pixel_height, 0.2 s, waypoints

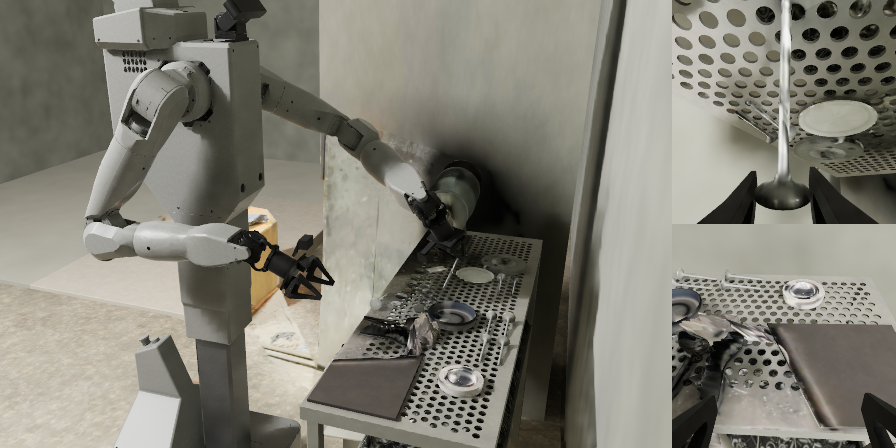R -30 677 1393, 87 39 -30, -32 0 -95, 89. L 357 714 1689, 52 82 24, -52 7 85, 31. Base. Head 0 52. Camera 849, 0 34 94, 100 0 0

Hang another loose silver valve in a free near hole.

L458256137509509492469 B500500500
